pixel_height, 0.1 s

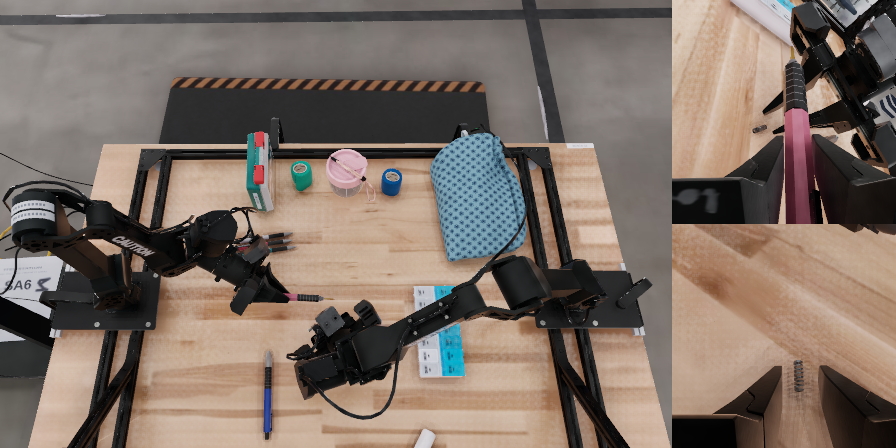R -35 1020 248, -40 73 55, 80 -1 61, 19. L -116 954 292, 85 38 -37, -2 -66 -75, 13. Camera 1044, -1 90 43, 100 1 0

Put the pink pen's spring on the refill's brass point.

R325327016500500501499 L284296090500500500487
